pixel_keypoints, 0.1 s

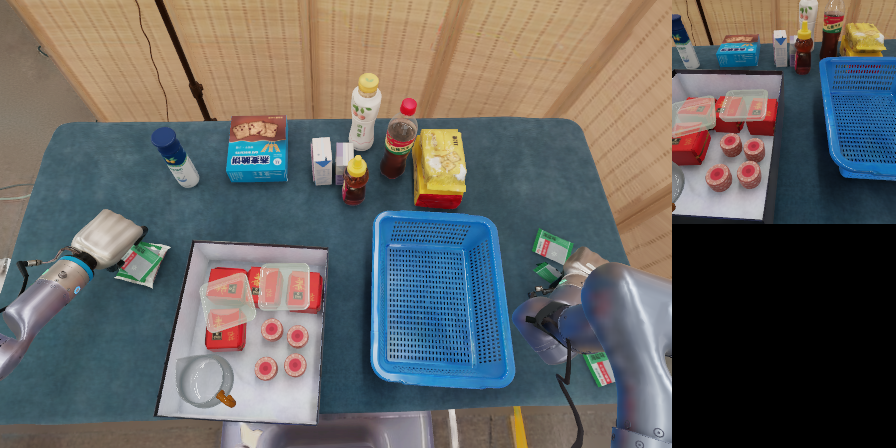R 456 118 797, -22 24 95, 72 -62 32, 2, tips -17 91 112, -32 101 126, -34 80 85, -48 80 71, -62 79 58. L -425 58 797, -18 34 92, 46 -80 39, 37, tips -7 89 120, 8 123 141, 19 78 94, 34 77 79, 51 79 68. Camera 831, 2 -42 -91

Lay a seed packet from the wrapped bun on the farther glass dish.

R776566471721585474723575473t500500500i500501501 L278521522313519529283578509t501492509i500512501m500500500
